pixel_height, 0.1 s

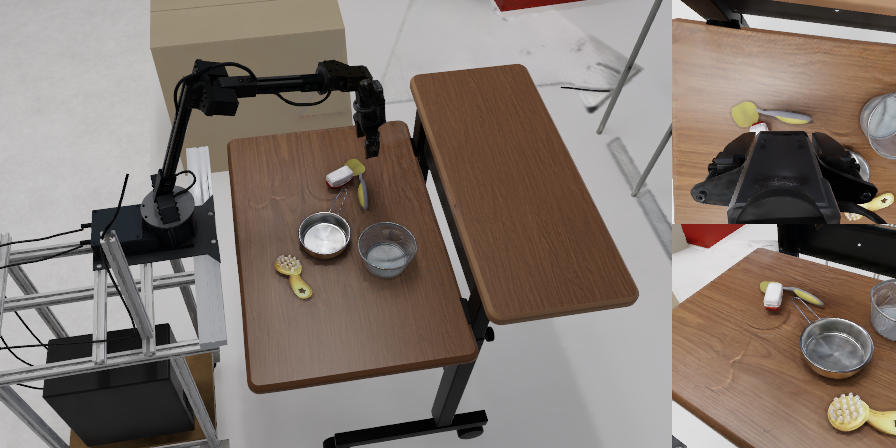R 63 941 901, 10 100 0, 26 -2 -96, 51. Camera 1091, 0 80 60, 100 0 0

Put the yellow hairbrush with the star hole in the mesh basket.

R357161144504530502500
